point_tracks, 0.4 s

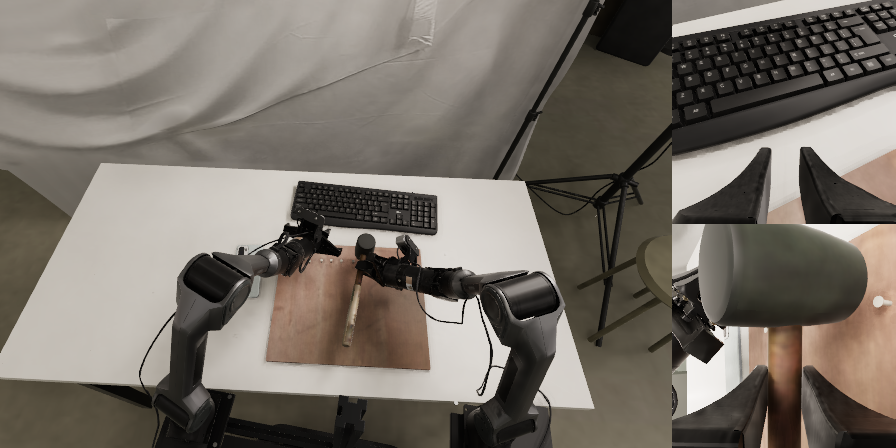R 70 110 960, -75 -9 66, 52 53 67, 19. L -34 21 1036, 38 -27 89, 88 40 -26, 16. Camera 946, 1 -56 -83
0: (404.7, 276.0, 0.881)
1: (360.0, 264.0, 0.947)
2: (367.2, 270.9, 0.973)
10: (303.5, 245.5, 0.930)
11: (329.2, 234.2, 1.032)
12: (317.8, 228.9, 1.041)

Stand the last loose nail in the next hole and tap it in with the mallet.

0: (404.8, 273.7, 0.877)
1: (361.2, 262.2, 0.946)
2: (364.8, 265.8, 0.960)
10: (303.6, 245.4, 0.930)
11: (329.3, 234.2, 1.032)
12: (317.9, 228.9, 1.041)
